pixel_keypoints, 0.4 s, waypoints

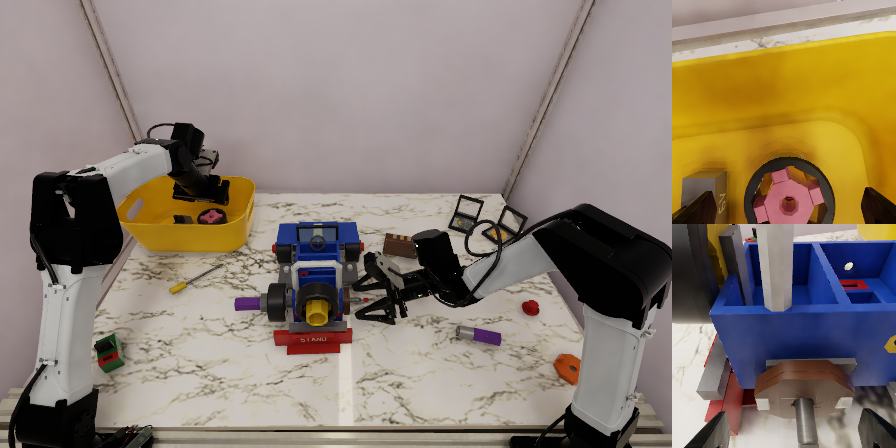R 51 161 705, -94 29 17, -3 -58 81, 74. L -345 -70 908, 2 30 95, 99 12 -5, 90. Camera 647, 1 -76 -65

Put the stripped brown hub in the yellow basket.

R570591512518641508514588515 L356434500395465500355458500
